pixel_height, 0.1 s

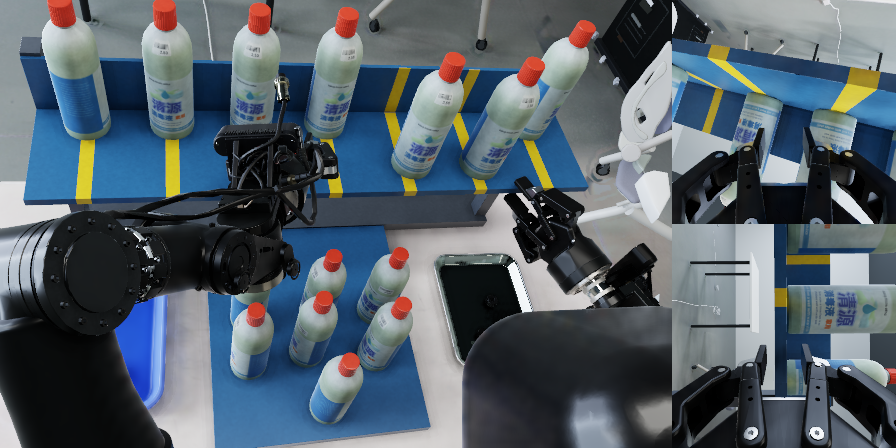R 394 667 549, -49 -1 87, 1 -100 -1, 37. L 48 613 546, 16 42 89, -96 27 5, 42. Camera 994, 14 82 56, 99 -17 0

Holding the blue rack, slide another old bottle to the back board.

R526205327501502487501 L269151384501496482499
